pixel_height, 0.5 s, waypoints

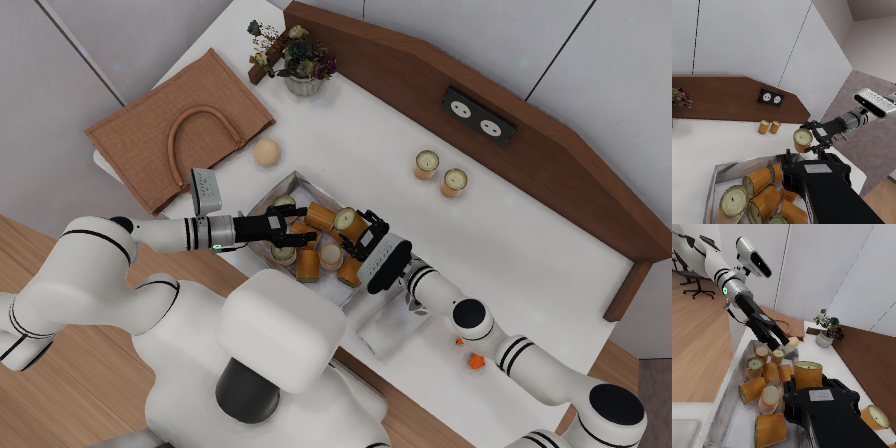R 28 947 263, -52 58 63, 61 -27 75, 51. L -67 925 263, 93 32 18, 31 -41 -86, 60. Camera 1118, -1 96 27, 100 1 0

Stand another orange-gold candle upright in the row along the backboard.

R356226171500500500487 L314228201496489486501
